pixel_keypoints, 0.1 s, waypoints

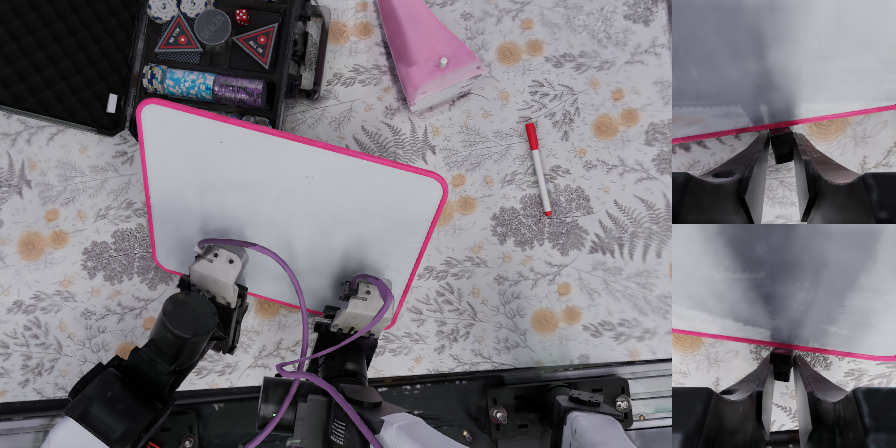R -5 146 714, -4 -52 85, 97 19 16, 16. L -144 111 724, 32 -43 84, 92 36 -17, 17. Camera 754, -1 -7 -100

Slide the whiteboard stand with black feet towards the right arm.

R563715481525621480539617478 L405702477439601474425599469
